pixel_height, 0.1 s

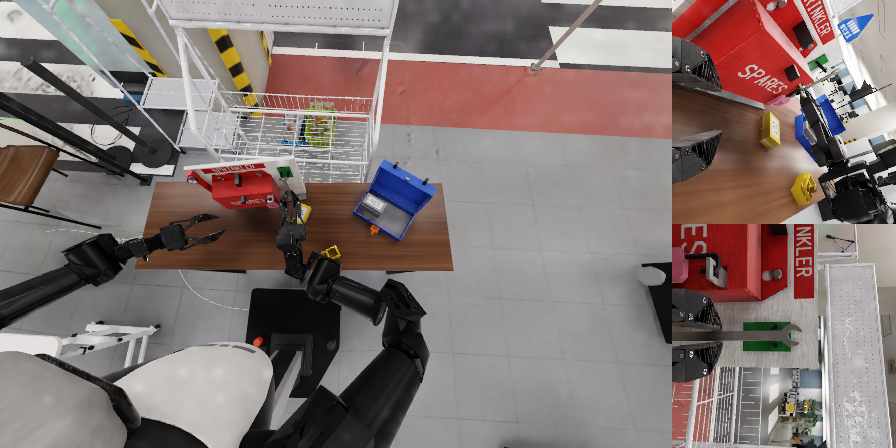R -156 662 280, -14 3 99, 99 -1 14, 12. L -398 705 185, 89 26 37, 24 41 -88, 43. Camera 854, 0 97 26, 100 0 0

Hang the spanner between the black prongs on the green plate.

R289192190500500501488 L221224149500500500501
